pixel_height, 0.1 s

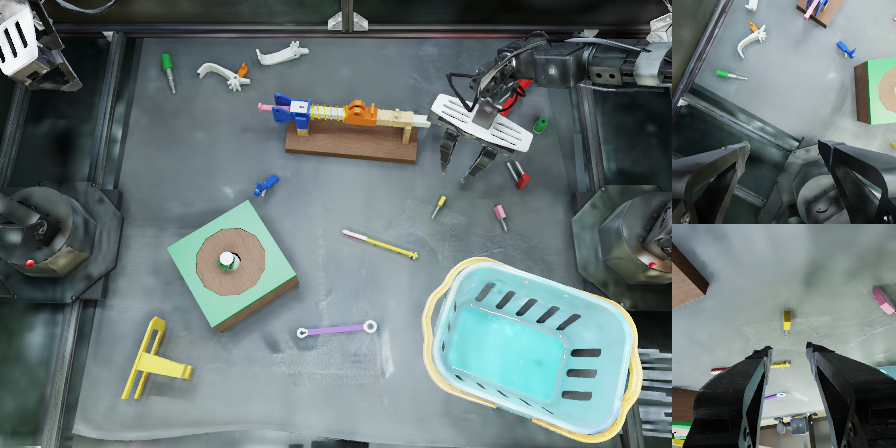R 179 791 354, -18 94 -30, 88 2 -48, 25. L -357 582 416, 24 97 12, 46 -1 -89, 61. Camera 862, -2 95 32, 100 2 0

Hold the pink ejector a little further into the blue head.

R454178060499501499501 L065063281500500500501
